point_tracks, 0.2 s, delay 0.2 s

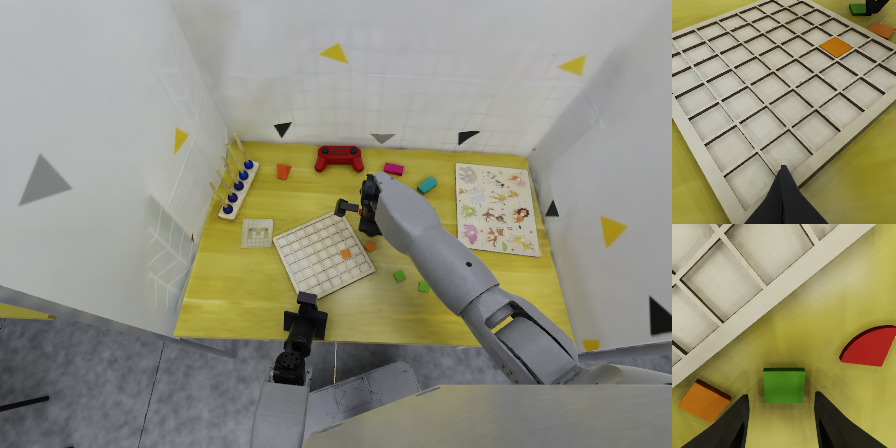R 102 10 954, 1 43 90, 21 -89 41, 40. L -59 196 865, 18 -53 83, 98 19 -9, 0. Base. Head -17 64. Camera 886, -1 -44 -90
0: (375.2, 208.0, 0.846)
1: (369.5, 237.1, 0.942)
2: (373.0, 218.4, 0.967)
10: (301.0, 336.5, 0.766)
11: (317.1, 299.8, 0.864)
12: (309.7, 298.2, 0.866)
base: (0.000, 0.000, 0.000)
head: (-0.305, 1.125)

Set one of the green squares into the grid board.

0: (377.5, 207.5, 0.852)
1: (371.8, 236.5, 0.948)
2: (375.4, 217.4, 0.973)
10: (301.2, 337.0, 0.765)
11: (317.1, 301.1, 0.865)
12: (309.7, 299.5, 0.867)
